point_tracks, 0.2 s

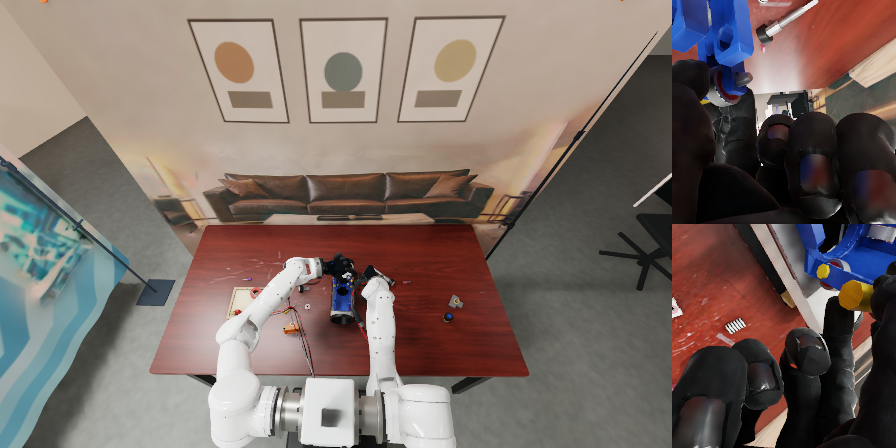R 77 249 1195, -87 19 46, -48 -6 -87, 9, tips -45 -143 167, -20 -158 155, -30 -151 102, -14 -149 95, -3 -130 70. L 61 235 1207, 51 72 47, 75 -64 17, 22, tips -22 138 200, -8 160 188, -1 133 118, 2 131 100, 14 126 83. Camera 1282, -2 -63 -77
0: (380.3, 279.4, 1.139)
1: (355.5, 281.6, 1.208)
2: (352.5, 282.5, 1.182)
3: (-0.045, -0.143, 0.167)
4: (-0.020, -0.158, 0.155)
5: (-0.030, -0.151, 0.102)
6: (-0.014, -0.149, 0.095)
7: (-0.003, -0.130, 0.070)
10: (336.1, 260.0, 1.151)
11: (353.7, 275.1, 1.211)
12: (346.6, 281.6, 1.204)
13: (-0.022, 0.138, 0.200)
14: (-0.008, 0.160, 0.188)
15: (-0.001, 0.133, 0.118)
16: (0.002, 0.131, 0.100)
17: (0.014, 0.126, 0.083)

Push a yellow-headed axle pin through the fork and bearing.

0: (380.1, 279.4, 1.139)
1: (356.0, 281.3, 1.215)
2: (351.4, 282.6, 1.173)
3: (-0.051, -0.138, 0.167)
4: (-0.025, -0.166, 0.160)
10: (336.3, 260.2, 1.150)
11: (353.3, 275.9, 1.209)
12: (347.3, 281.3, 1.203)
14: (-0.009, 0.161, 0.188)
